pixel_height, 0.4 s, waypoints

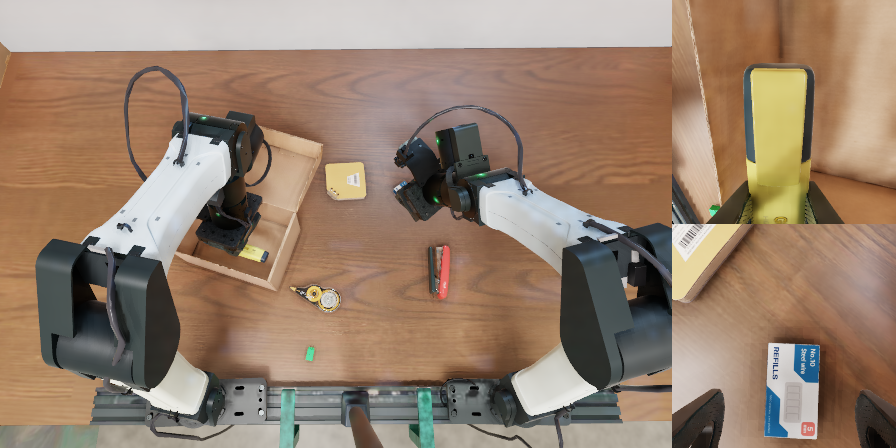R 146 735 319, -32 87 38, 77 0 64, 60. L -173 672 188, -10 95 -28, 30 30 91, 23. Camera 785, 0 95 32, 100 0 0

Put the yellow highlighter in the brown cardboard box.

R409202003494504498498 L246259031497500501477
